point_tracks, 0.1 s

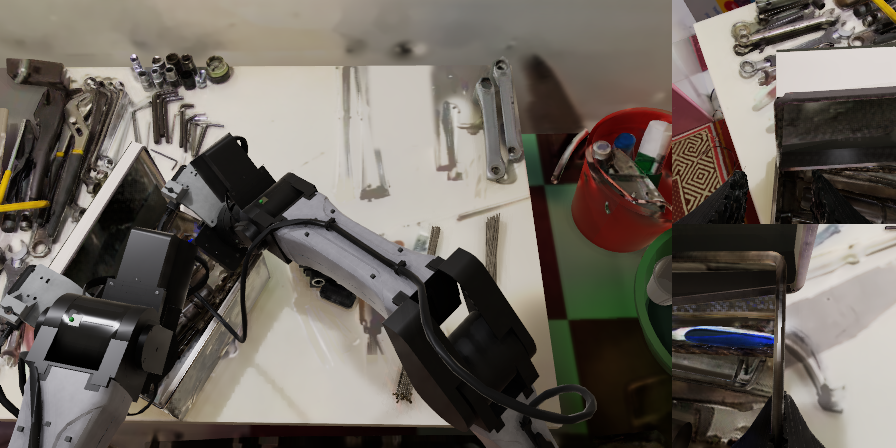R -171 14 890, -51 14 85, 47 -78 41, 2. L -281 124 690, -64 10 76, 42 -79 45, 33. Camera 855, -3 -46 -89
0: (246.0, 221.8, 0.788)
1: (208.0, 240.5, 0.885)
2: (216.8, 227.7, 0.894)
10: (115.8, 345.6, 0.598)
11: (88.5, 319.0, 0.702)
12: (58.2, 362.2, 0.678)

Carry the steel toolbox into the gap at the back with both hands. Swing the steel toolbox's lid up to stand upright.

0: (246.1, 222.0, 0.790)
1: (208.8, 239.8, 0.888)
2: (216.7, 228.3, 0.896)
10: (133.0, 370.6, 0.611)
11: (109.4, 342.3, 0.718)
12: (80.0, 386.4, 0.694)
